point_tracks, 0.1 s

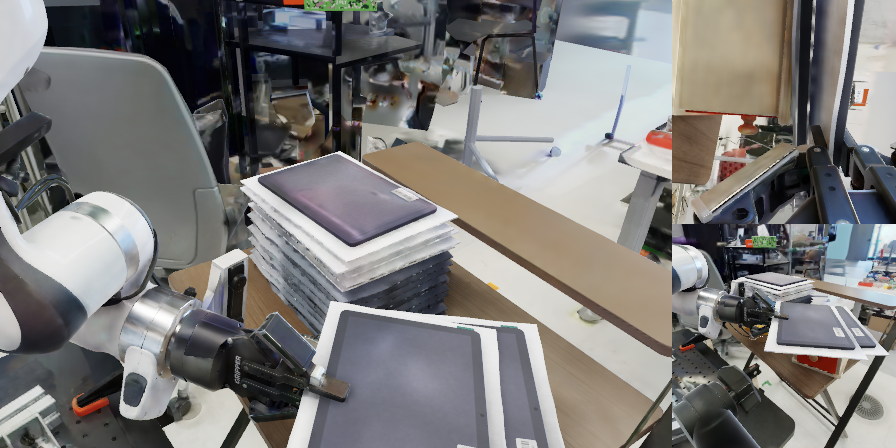R -2 170 555, 94 28 -21, 14 -84 -52, 14. Camera 572, 0 -86 -51
0: (226.1, 355.5, 0.581)
1: (332.1, 407.4, 0.564)
2: (336.8, 383.7, 0.546)

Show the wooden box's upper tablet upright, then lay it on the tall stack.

0: (227.4, 351.1, 0.581)
1: (337.5, 388.3, 0.559)
2: (338.6, 374.0, 0.548)
